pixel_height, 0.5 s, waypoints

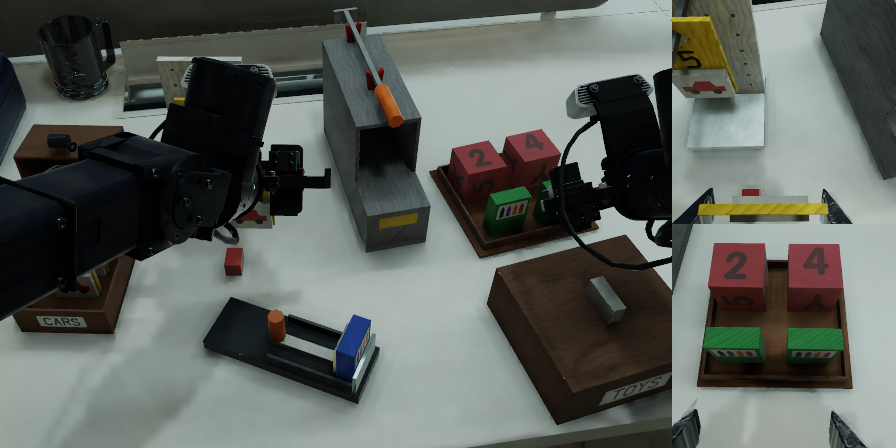R 247 481 494, -22 71 67, 95 1 30, 59. L -88 453 482, 3 64 77, 100 0 -3, 50. Camera 602, 0 73 68, 100 0 0

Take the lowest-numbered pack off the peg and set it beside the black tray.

R583190120500500500501 L340215102499497500457
